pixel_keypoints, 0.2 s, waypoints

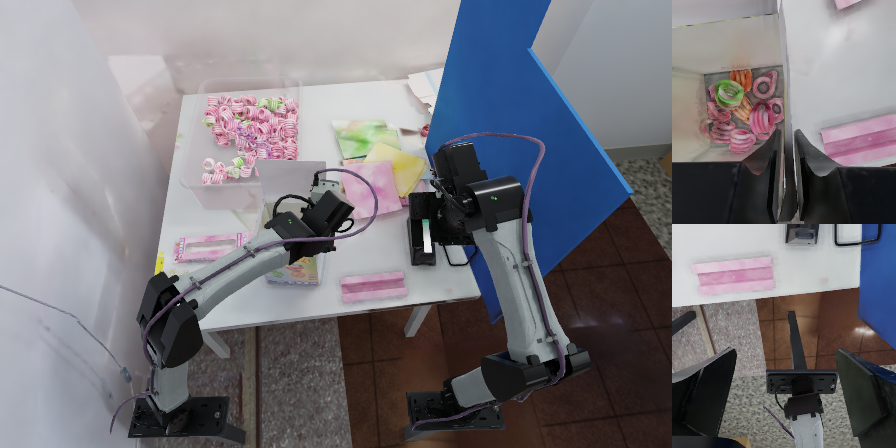R 208 33 778, 1 12 99, 100 -4 -1, 87. L -36 32 936, 7 -18 98, 99 13 -5, 11. Camera 976, 0 -54 -84

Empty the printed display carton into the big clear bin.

L479537497490520497481517497
